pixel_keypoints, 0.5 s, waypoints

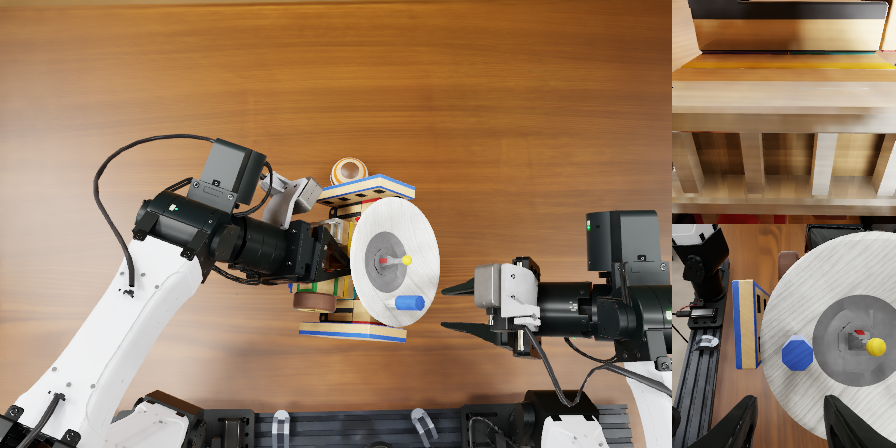R 132 96 643, -87 6 49, 9 -96 27, 35. L -10 57 730, 74 28 61, 65 -11 -75, 63. Camera 903, 0 -31 -95

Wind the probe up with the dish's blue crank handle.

R729629500616666499617588501 L416541517509575525472582510
